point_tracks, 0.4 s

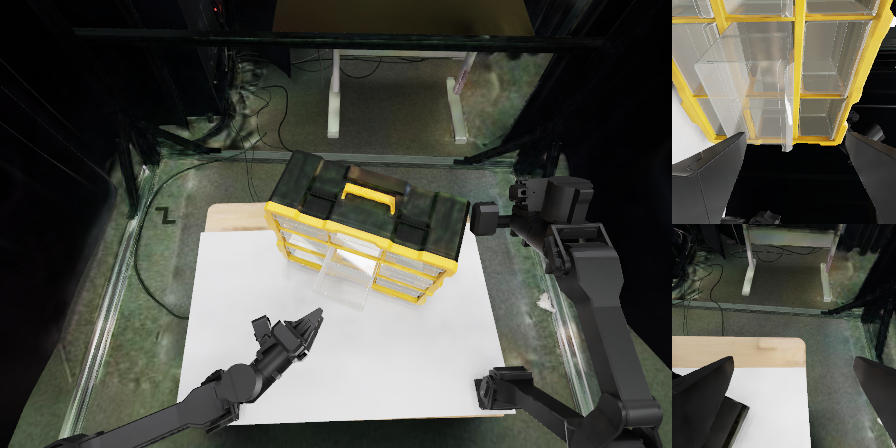R 351 -39 713, -2 -40 92, 100 -4 0, 86. L -36 191 696, 70 -63 33, 2 -44 -90, 70. Camera 912, -1 -43 -90
0: (536.3, 228.9, 0.603)
1: (479.0, 206.1, 0.713)
2: (529.9, 204.3, 0.713)
10: (273.2, 362.6, 0.657)
11: (317.5, 313.0, 0.656)
12: (318.8, 321.8, 0.737)

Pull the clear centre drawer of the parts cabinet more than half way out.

done
